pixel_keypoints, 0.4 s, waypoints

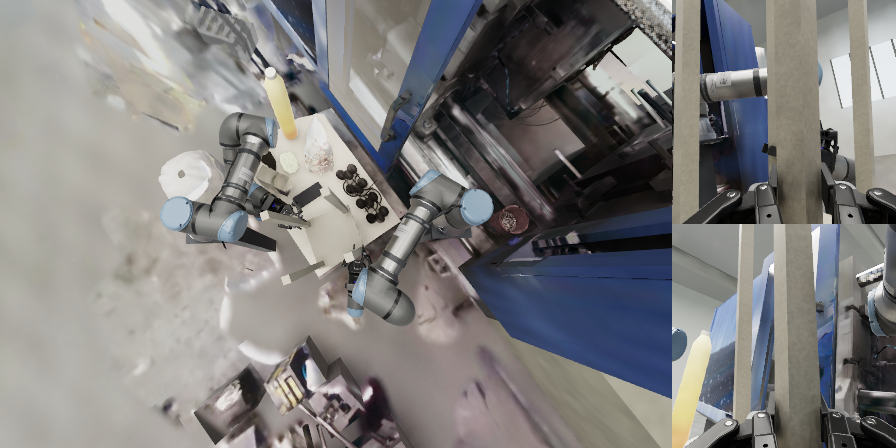R 96 101 1145, 3 -96 -27, 99 7 -14, 34. L -151 0 1172, 78 52 -35, -54 84 5, 36. Camera 2188, 0 -17 -99

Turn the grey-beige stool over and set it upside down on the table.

R521565515519526515524527520 L444476508463498508465493511
